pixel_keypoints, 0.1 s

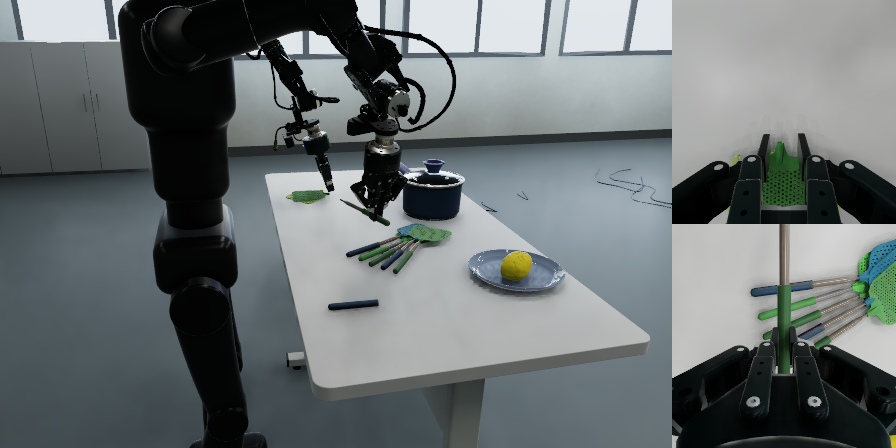R 87 -22 1205, -6 82 57, 87 -24 43, 13. L -19 -115 1687, 28 88 38, 14 35 -93, 28. Camera 509, 0 -94 -35

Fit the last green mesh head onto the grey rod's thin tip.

R545413500535487502543484498 L483392501495451498493442503
